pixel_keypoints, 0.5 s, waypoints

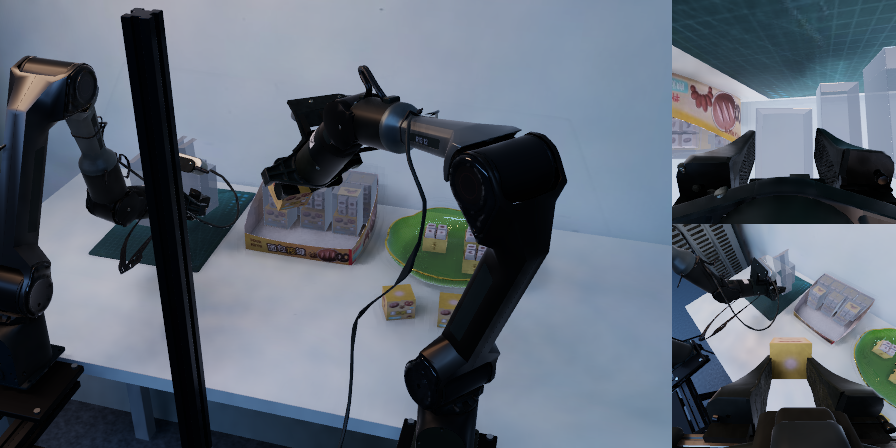R -59 -54 1161, -38 34 86, 87 -20 46, 39. L -265 -47 1489, 41 -6 91, -89 -26 38, 47. Camera 803, 0 -86 -52

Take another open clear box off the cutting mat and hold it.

R490392500444449502474440498 L332461446364448447388473449
